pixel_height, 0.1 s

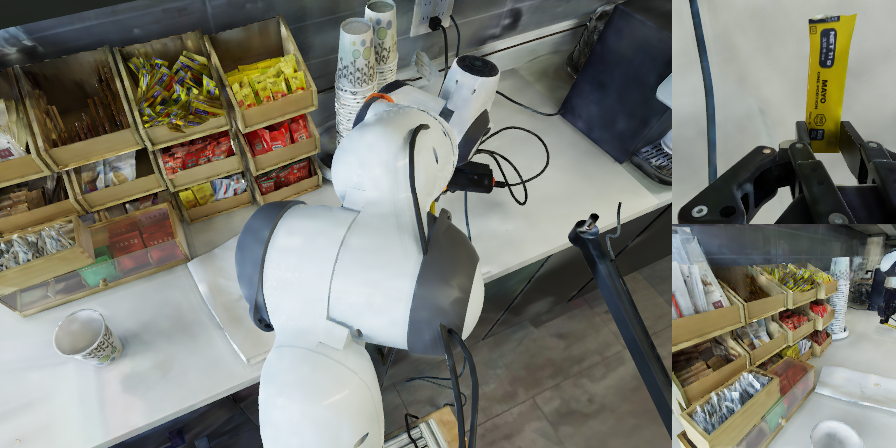R 206 757 594, -4 100 3, -99 -4 10, 29. Camera 860, 0 83 56, 100 1 0

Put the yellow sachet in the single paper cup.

R431197113496502499490
